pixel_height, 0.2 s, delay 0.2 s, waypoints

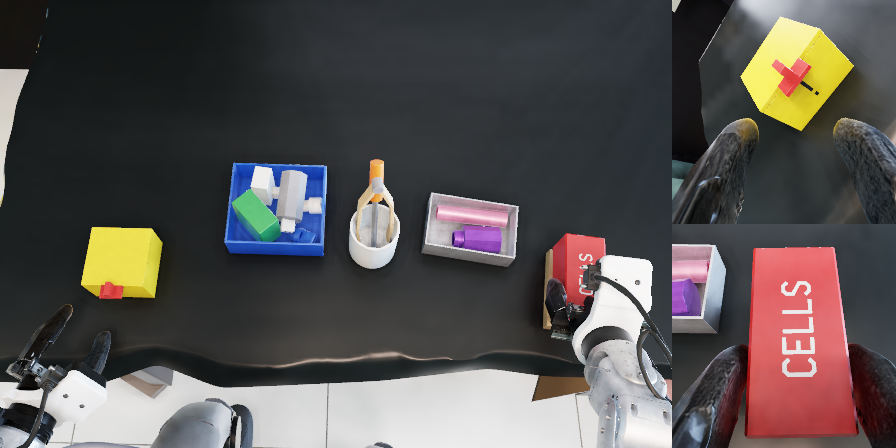R 282 673 193, 12 67 73, 99 1 -17, 46. L -290 686 152, 20 34 92, 58 71 -40, 41. Camera 740, 0 92 38, 100 0 0

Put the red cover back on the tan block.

R584292067501501500489 L083328054499499500499
